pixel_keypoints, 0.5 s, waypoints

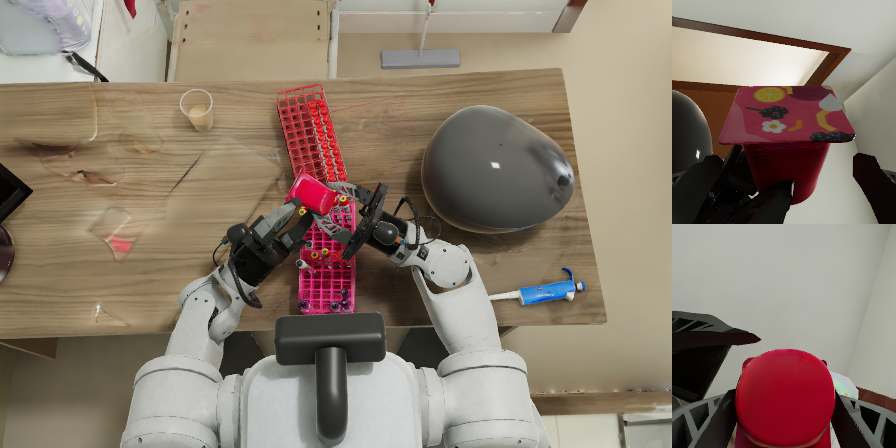R -32 -47 1091, -87 -45 -20, 46 -89 -2, 48. L -55 -28 1100, 69 -71 -14, -36 -17 -92, 81. Camera 1268, 0 -34 -94

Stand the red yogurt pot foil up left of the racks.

R540506501473484500490436501 L433530495467448491490466496
